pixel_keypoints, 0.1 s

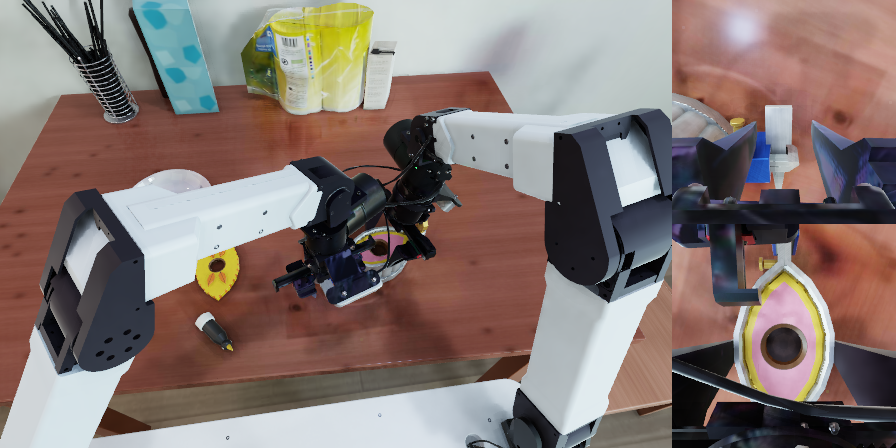R 78 38 671, -31 67 67, -43 -73 53, 76. L -17 104 642, -1 60 80, -89 36 -28, 42. Camera 623, 0 -60 -80

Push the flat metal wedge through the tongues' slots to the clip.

R574459500552551517536515484 L490528477473602478510578480
